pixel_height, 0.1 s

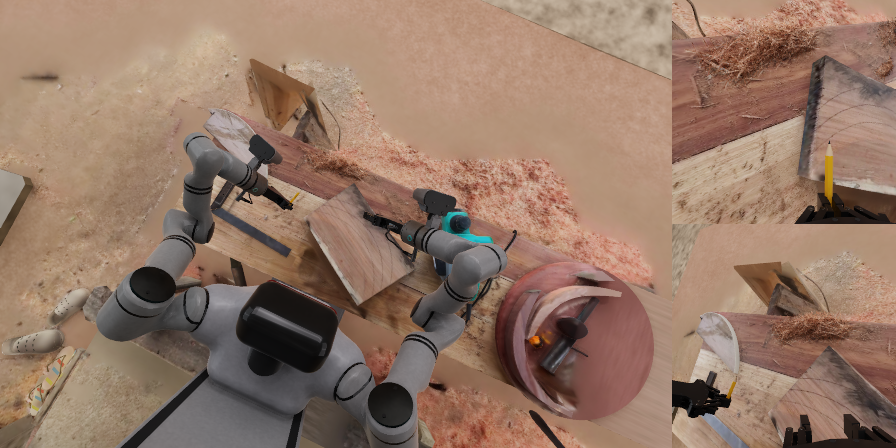R 101 781 88, -49 80 34, 83 55 -8, 38. L -146 870 138, 41 89 -20, 63 -44 -64, 6. Camera 1004, 0 100 9, 100 0 0

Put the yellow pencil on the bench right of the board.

R350216222484490519493 L304214160486473487494
